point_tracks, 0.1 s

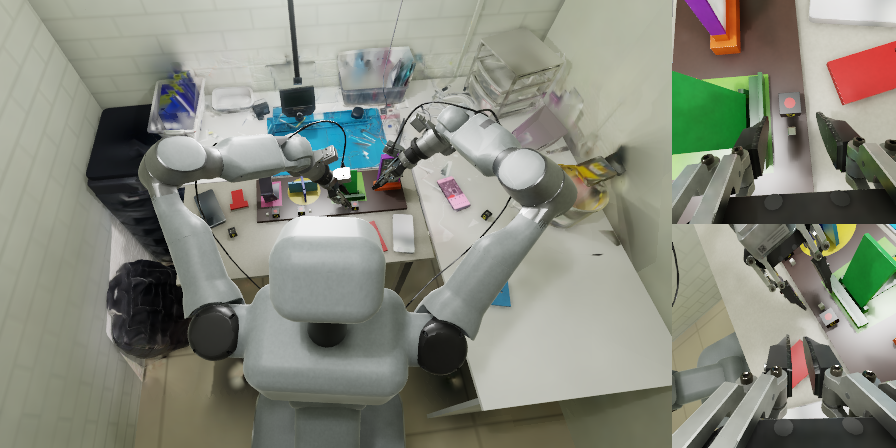R 122 -116 1175, -62 51 60, 32 -53 78, 15. L 38 -83 1280, 48 38 79, 12 86 -49, 41. Camera 1140, 1 -50 -87
0: (404.2, 162.3, 1.104)
1: (374.4, 188.8, 1.162)
2: (377.2, 183.5, 1.189)
10: (329.4, 182.0, 1.186)
11: (348.6, 206.7, 1.265)
12: (346.1, 191.4, 1.296)

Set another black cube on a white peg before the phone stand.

0: (404.3, 162.3, 1.104)
1: (374.4, 188.9, 1.161)
2: (377.3, 183.5, 1.190)
10: (330.8, 183.0, 1.193)
11: (349.7, 206.7, 1.274)
12: (347.5, 192.9, 1.301)
